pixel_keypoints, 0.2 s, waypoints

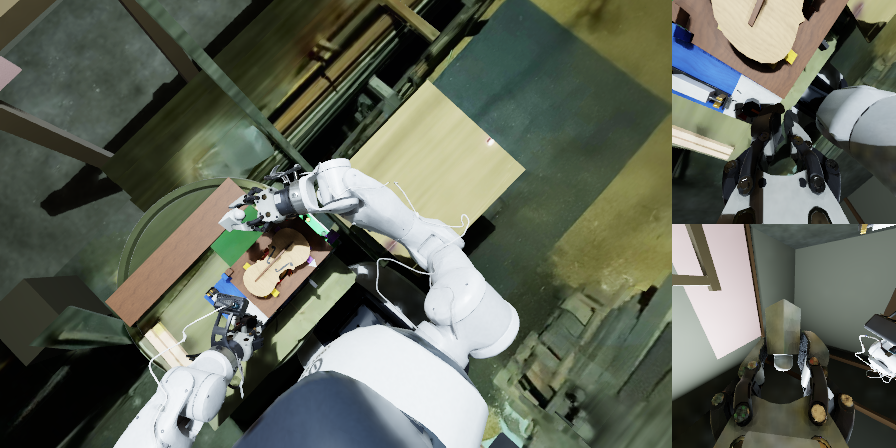R -227 -15 757, -94 26 23, 24 96 -11, 43. L -196 254 837, 26 -21 94, 96 10 -24, 0. Camera 1132, 0 -10 -99

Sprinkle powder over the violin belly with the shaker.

R439459500392474504394486511 L399692509430651503423649504
